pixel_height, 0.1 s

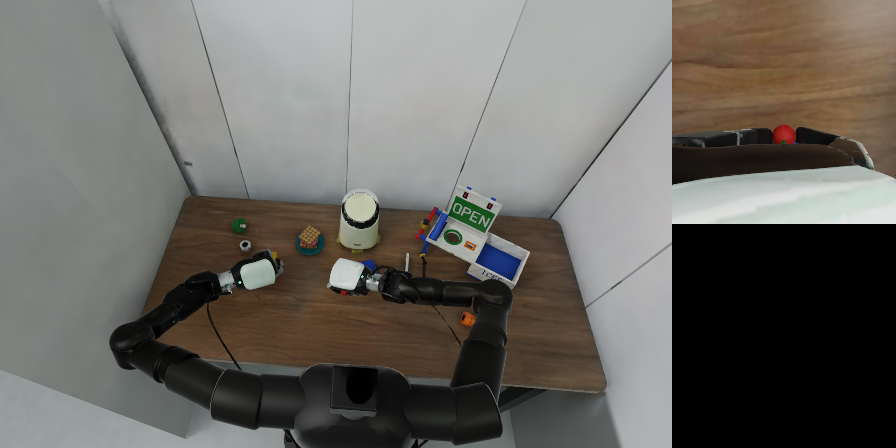R 27 1112 514, 0 100 -3, -98 0 19, 19, tips -42 135 168, -40 179 163, -32 123 100, -54 126 97, -74 129 93. L -209 1078 600, 7 63 78, 100 -8 -3, 43, tips 12 121 181, 13 186 175, 16 127 110, 35 129 106, 53 131 102. Camera 1165, 0 82 57, 100 0 0

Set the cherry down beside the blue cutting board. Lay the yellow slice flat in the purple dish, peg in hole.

R334295047501495501481t500500500i500500500m500500500 L264261082508502502457t500500500i500500500
